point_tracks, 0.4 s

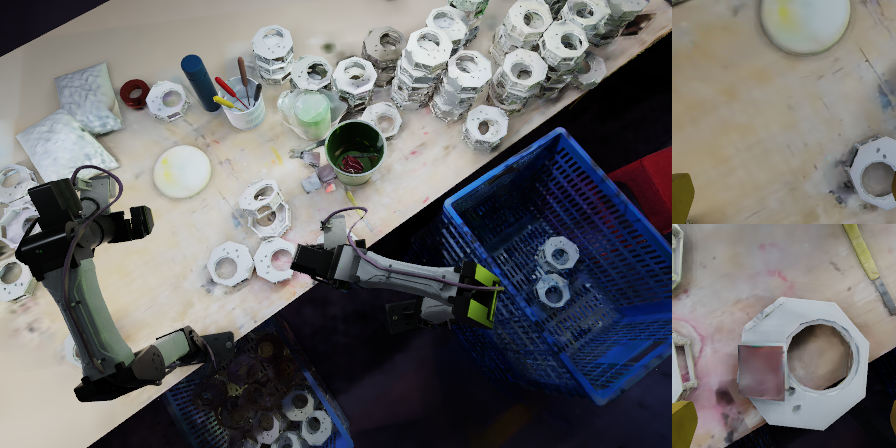R -3 62 1024, -5 -22 97, 99 -11 2, 93. L -460 -8 870, -7 -19 98, 99 -14 5, 94. Camera 1133, 0 -28 -96
0: (337.1, 263.8, 0.907)
1: (312.2, 251.1, 1.023)
2: (357.1, 246.1, 1.025)
10: (91.4, 232.1, 0.753)
11: (147.4, 216.7, 0.873)
12: (92.9, 224.1, 0.868)

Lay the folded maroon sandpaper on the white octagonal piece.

done
